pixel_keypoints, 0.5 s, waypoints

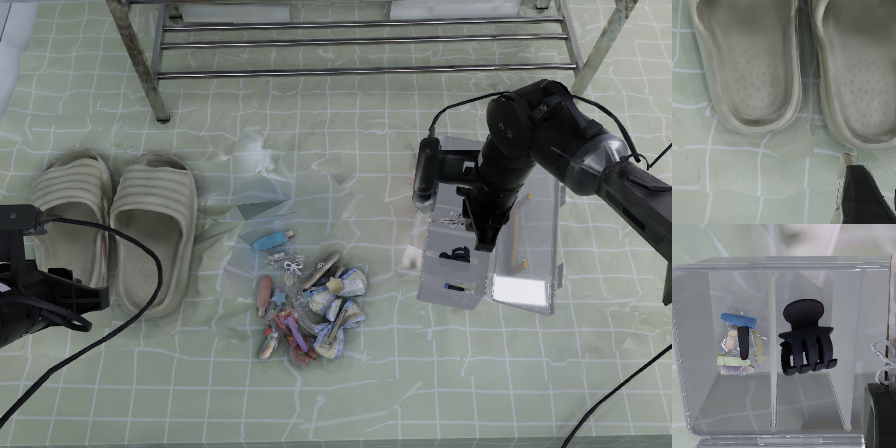R 178 -6 760, 0 42 91, 18 -89 42, 7. L -288 66 631, -1 -6 100, 100 -2 0, 20. Camera 761, 0 -45 -89

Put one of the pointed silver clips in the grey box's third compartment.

R674413485646496490647473487 L166627500246592500212593500
